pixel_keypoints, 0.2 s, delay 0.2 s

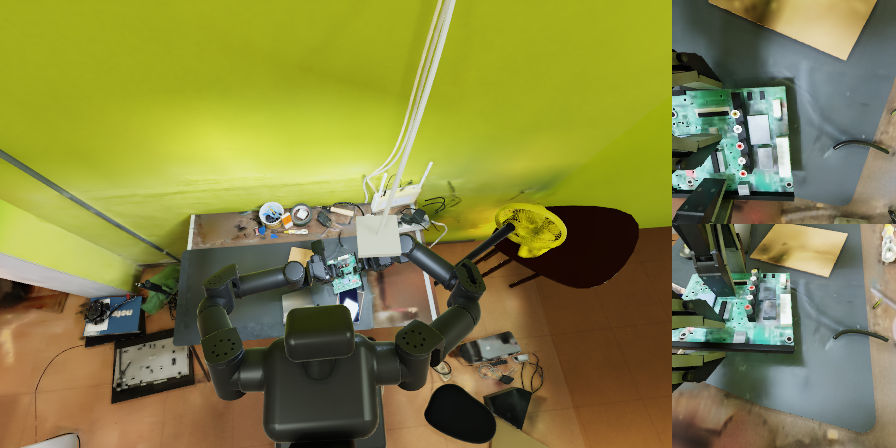R 96 201 1316, -41 45 80, 89 -3 46, 25. L -2 228 1319, 32 32 89, 92 -33 -21, 48. Camera 1352, 1 -40 -92

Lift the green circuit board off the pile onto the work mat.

R534549510517564511524562507 L490563509506568509493574507
